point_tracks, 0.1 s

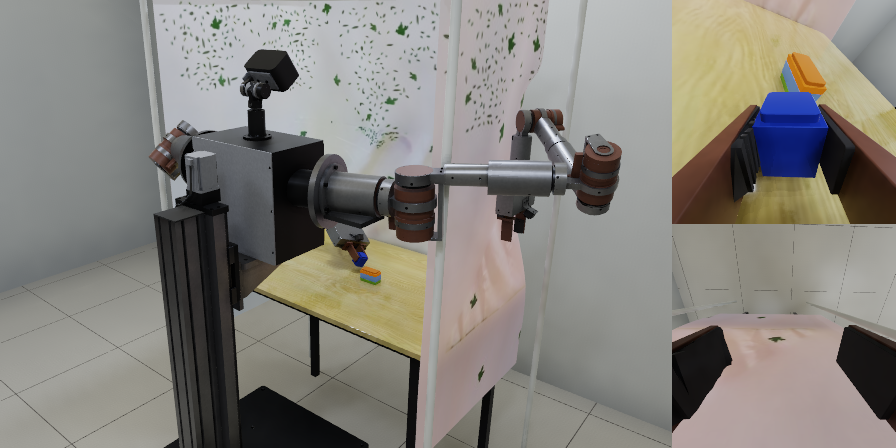R 456 20 1522, 0 95 32, -63 25 -74, 72. L 85 118 2086, 39 71 -59, -75 -12 -65, 32. Camera 874, 0 -94 -34
0: (517.3, 186.6, 1.485)
1: (520.1, 227.2, 1.556)
2: (505.6, 236.4, 1.489)
10: (346.3, 233.1, 2.156)
11: (354.6, 256.9, 2.069)
12: (365.3, 258.1, 2.103)

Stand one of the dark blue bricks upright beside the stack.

0: (517.3, 186.6, 1.485)
1: (520.0, 227.2, 1.556)
2: (505.6, 236.4, 1.489)
10: (339.9, 239.2, 2.155)
11: (354.3, 259.1, 2.067)
12: (362.7, 258.6, 2.093)
